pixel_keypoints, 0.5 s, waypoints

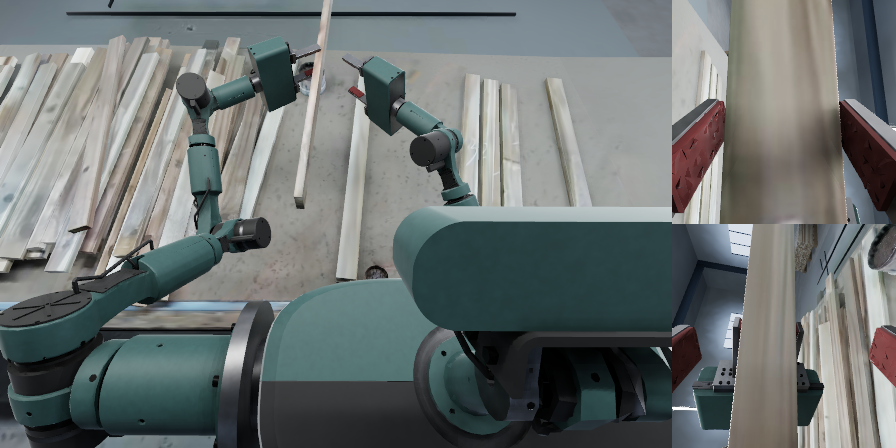R 36 -336 716, -64 -65 42, 18 40 90, 80. L -48 -381 734, 87 -45 20, 1 -39 -92, 49. Camera 759, 0 -45 -89

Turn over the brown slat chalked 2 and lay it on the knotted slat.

R543292447500217436507281454 L450269465497225473498241421
